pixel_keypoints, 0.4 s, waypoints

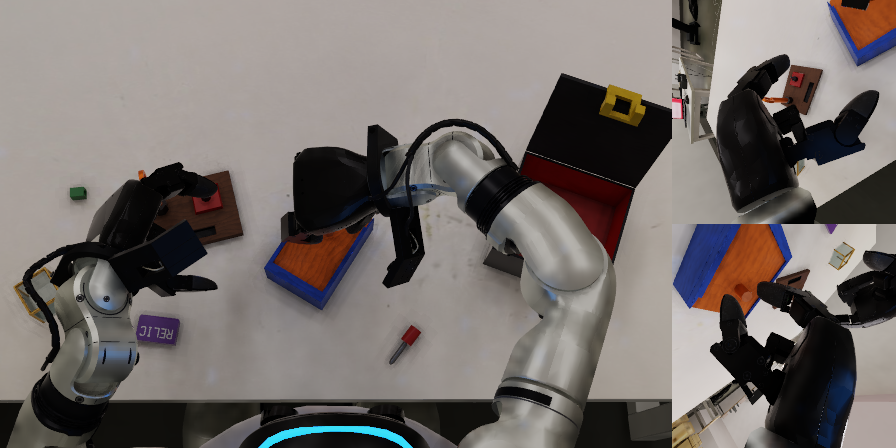R -4 4 858, 1 24 97, -96 26 -6, 25, tips 5 68 131, 3 102 127, -40 44 61. L -131 10 801, 77 17 62, 6 94 -34, 88, tips -10 -32 131, -11 -137 134, -41 -42 56. Camera 874, -1 -34 -94

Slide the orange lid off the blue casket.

R495453494516487496471505494t500500500i500499500 L265484500375593499375440501t500499500i500501500
